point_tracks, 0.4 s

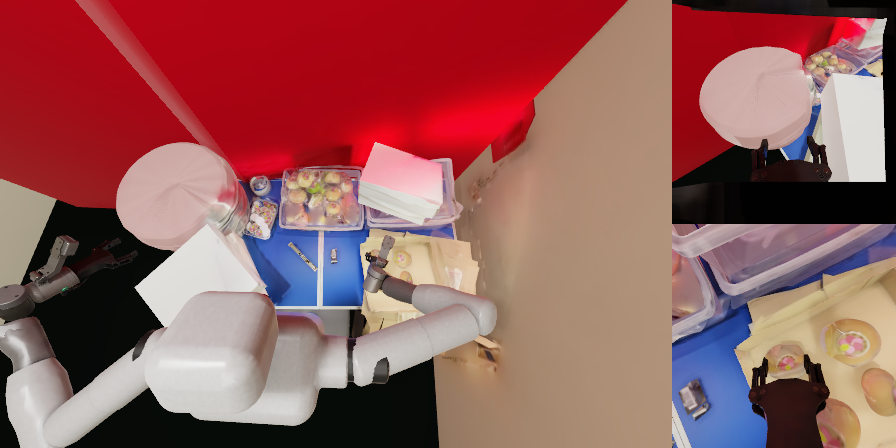R 183 147 1098, 20 -18 96, 92 37 -12, 62. L -696 79 812, 42 -46 78, 85 49 -16, 72. Camera 1126, -1 -31 -95
0: (375.9, 266.2, 0.982)
1: (368.4, 253.4, 1.103)
2: (385.8, 260.5, 1.093)
10: (80.6, 270.0, 0.718)
11: (135.3, 255.1, 0.805)
12: (115.3, 240.8, 0.820)

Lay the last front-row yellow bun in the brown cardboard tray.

0: (375.8, 266.5, 0.981)
1: (367.3, 253.2, 1.102)
2: (386.5, 261.1, 1.091)
